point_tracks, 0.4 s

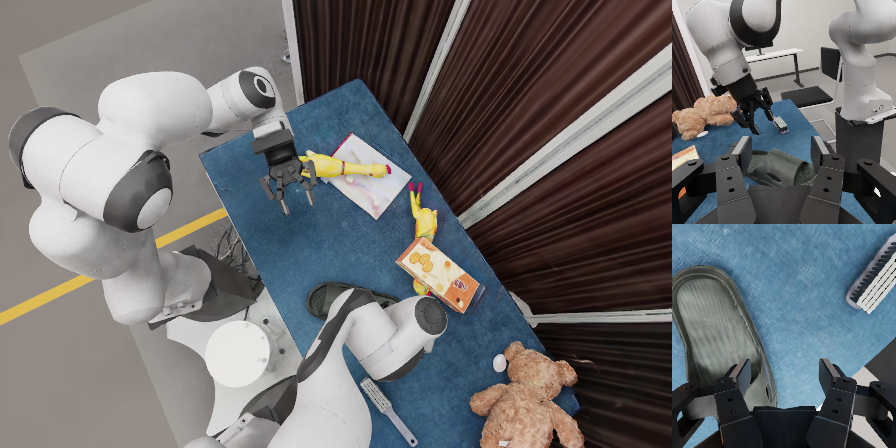R 92 278 1006, -24 35 91, -30 86 -41, 60. L -90 -46 934, 33 94 -4, -94 33 6, 52. Camera 1162, 1 -25 -97
0: (389.2, 328.0, 0.897)
1: (376.1, 318.1, 1.023)
2: (367.9, 348.6, 0.990)
10: (281.8, 157.0, 0.938)
11: (283.9, 209.6, 0.936)
12: (312.5, 199.4, 0.931)

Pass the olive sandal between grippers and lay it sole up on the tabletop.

0: (390.6, 316.8, 0.901)
1: (374.5, 308.9, 1.025)
2: (368.7, 339.8, 0.991)
10: (281.7, 157.0, 0.938)
11: (283.8, 209.6, 0.936)
12: (312.5, 199.4, 0.931)
